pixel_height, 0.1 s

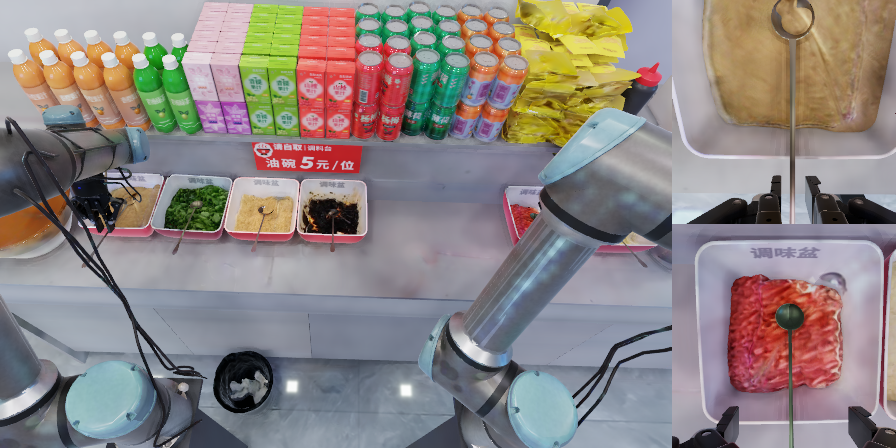R 621 898 625, 0 100 -8, 100 -1 -2, 88. L -585 929 602, -1 95 -32, 100 0 -2, 23. Camera 1052, 2 83 56, 100 -3 0

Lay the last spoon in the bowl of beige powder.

R560220153500500500500 L101222146501500500501
